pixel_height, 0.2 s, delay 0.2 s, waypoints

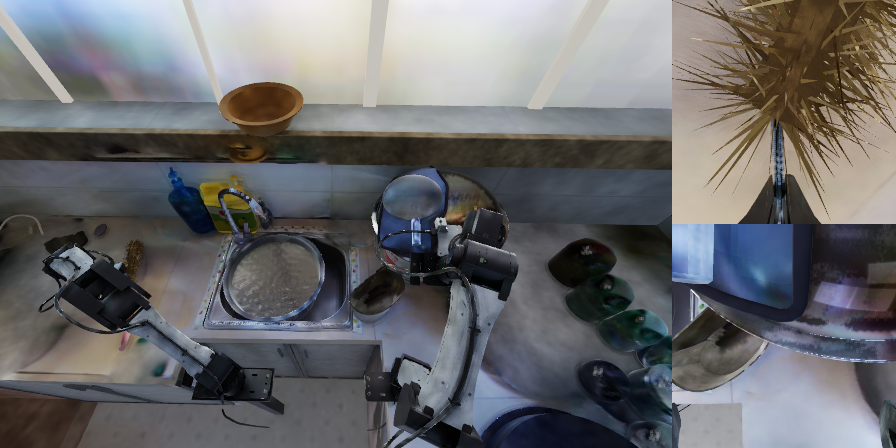R 230 573 314, -1 88 47, 100 2 -2, 98. L -659 846 348, 3 100 -6, 89 0 45, 4. Camera 887, 0 79 62, 100 0 0

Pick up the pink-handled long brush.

R434270314 L124300035504456503497
